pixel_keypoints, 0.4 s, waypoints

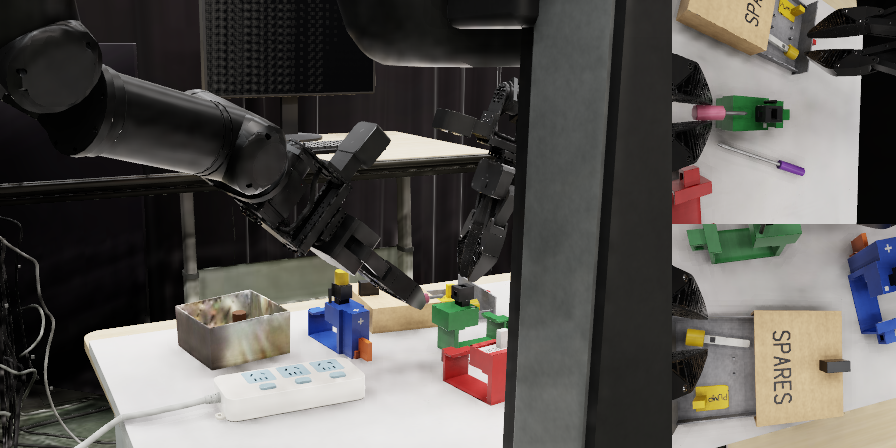R 194 69 1217, -33 94 12, -27 -21 94, 25. L 98 96 1058, 67 55 49, 47 19 -86, 12. Camera 400, 0 -98 -21

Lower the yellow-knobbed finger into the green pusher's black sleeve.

R671459510653581509638568512 L515537500582615505573609495
